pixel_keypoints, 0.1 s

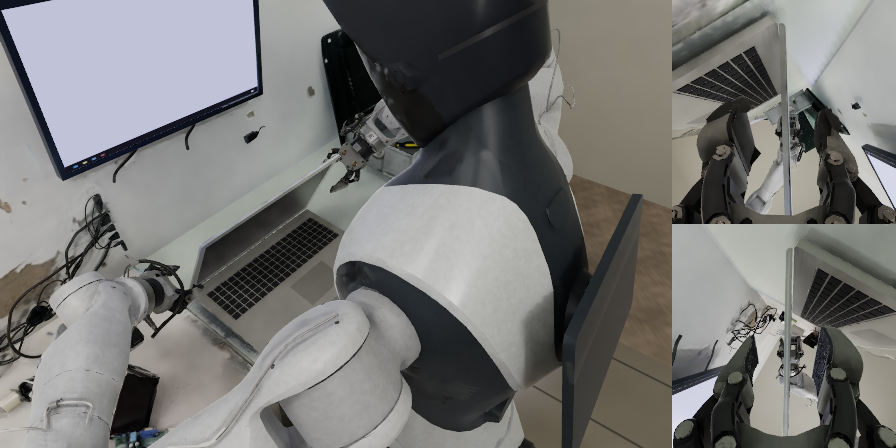R -26 -106 1136, -73 66 18, 66 75 -9, 50. L -305 116 891, 19 -5 98, -67 -74 9, 50. Camera 786, 0 -74 -67

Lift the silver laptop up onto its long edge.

R520394492476426492496460491 L321597512346562510366597510
